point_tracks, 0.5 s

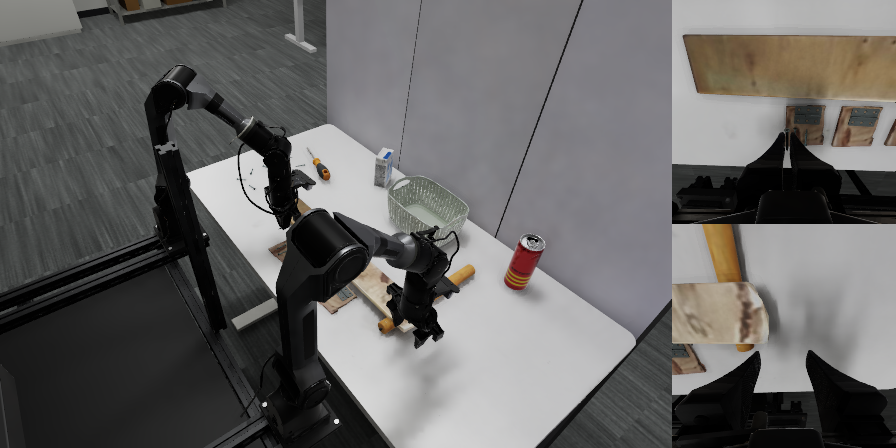R 153 222 902, -2 74 67, 57 56 -61, 56. L -136 -2 1154, -1 74 67, 61 53 -58, 5. Camera 840, 1 -74 -67
0: (417.9, 294.4, 0.822)
1: (397.7, 318.6, 0.925)
2: (422.3, 344.5, 0.879)
10: (281.3, 186.9, 1.074)
11: (287.2, 225.8, 1.146)
12: (281.9, 220.7, 1.161)

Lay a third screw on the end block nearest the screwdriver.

0: (417.8, 294.4, 0.822)
1: (397.8, 318.6, 0.925)
2: (422.3, 344.4, 0.879)
10: (282.7, 209.9, 1.044)
11: (288.1, 247.8, 1.118)
12: (284.0, 243.4, 1.130)
